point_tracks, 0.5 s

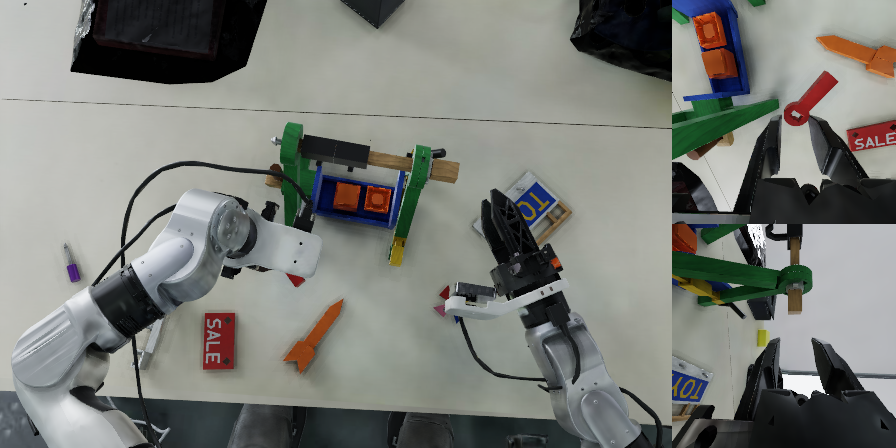R 166 -20 668, -37 -90 23, 0 -25 -97, 34. L -74 36 783, 29 21 93, -28 95 -13, 26. Camera 834, 0 -24 -97
0: (543.6, 310.8, 0.640)
1: (487.1, 211.7, 0.694)
2: (499.1, 197.7, 0.642)
10: (233.9, 234.1, 0.671)
11: (270.7, 270.9, 0.781)
12: (281.8, 235.4, 0.786)

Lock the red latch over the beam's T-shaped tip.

0: (497.7, 348.2, 0.690)
1: (414.4, 280.6, 0.746)
2: (411.1, 275.8, 0.703)
10: (309.1, 250.1, 0.646)
11: (338.5, 272.8, 0.758)
12: (341.7, 256.5, 0.760)
